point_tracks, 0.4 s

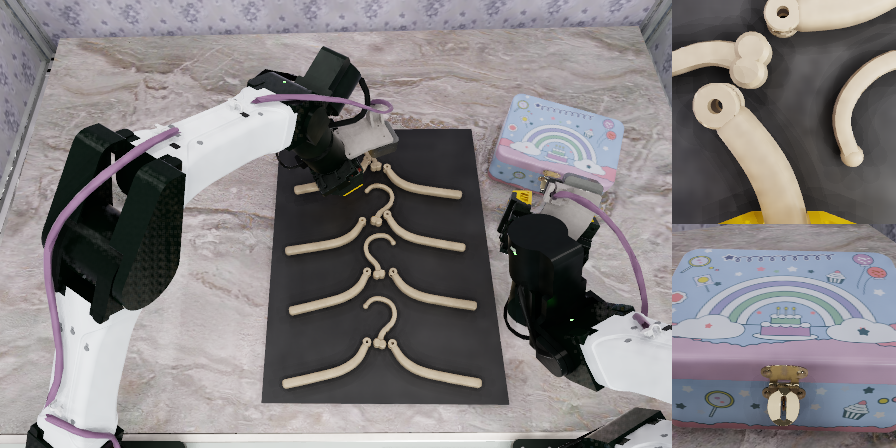R 288 -24 672, 37 -64 67, 92 32 -21, 53. L 19 -74 786, 37 28 89, 40 82 -42, 11. Camera 704, -2 -44 -90
0: (540.3, 268.8, 0.592)
1: (522.0, 197.9, 0.680)
2: (577.0, 214.9, 0.665)
10: (317.5, 145.7, 0.680)
11: (352.0, 185.1, 0.780)
12: (343.8, 169.6, 0.793)

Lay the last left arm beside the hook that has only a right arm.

0: (540.3, 268.7, 0.592)
1: (521.9, 197.7, 0.680)
2: (577.0, 214.8, 0.665)
10: (318.0, 148.9, 0.686)
11: (355.0, 192.7, 0.782)
12: (340.0, 168.7, 0.804)
